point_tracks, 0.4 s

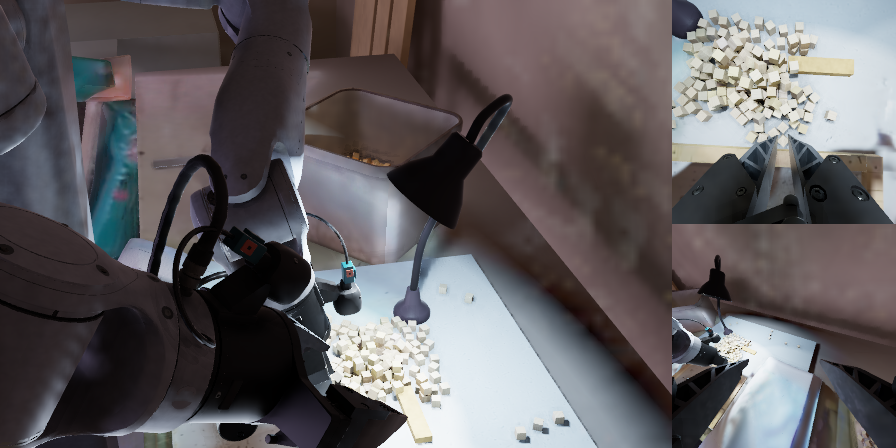R 12 102 547, 66 24 71, 59 43 -69, 82. L -19 188 930, 26 79 56, 26 50 -83, 11. Camera 655, 0 -86 -51
0: (213.1, 358.3, 0.462)
1: (309.6, 339.5, 0.582)
2: (403.6, 426.9, 0.512)
10: (287.0, 315.2, 0.862)
11: (322.4, 403.0, 0.917)
12: (315.4, 384.2, 0.942)

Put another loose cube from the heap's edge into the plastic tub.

10: (284.5, 274.5, 0.859)
11: (318.6, 363.0, 0.916)
12: (314.9, 351.6, 0.933)
